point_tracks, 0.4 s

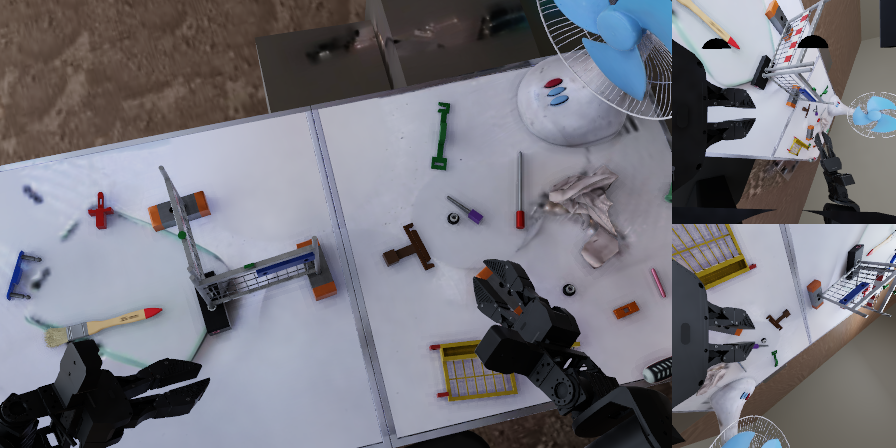R 229 78 1055, -31 -48 82, 45 -83 -32, 26. L -199 220 993, 70 -10 71, 57 67 -47, 20. Camera 1112, 0 -34 -94
0: (531.7, 323.6, 0.956)
1: (481.1, 288.0, 1.062)
2: (496.9, 263.3, 1.048)
10: (117.0, 403.7, 0.908)
11: (202.0, 391.1, 0.983)
12: (188.4, 369.0, 1.002)

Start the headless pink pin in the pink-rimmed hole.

0: (556.5, 312.4, 0.952)
1: (507.5, 283.0, 1.064)
2: (526.0, 258.8, 1.053)
10: (117.0, 403.7, 0.908)
11: (202.2, 391.3, 0.983)
12: (188.3, 368.9, 1.003)
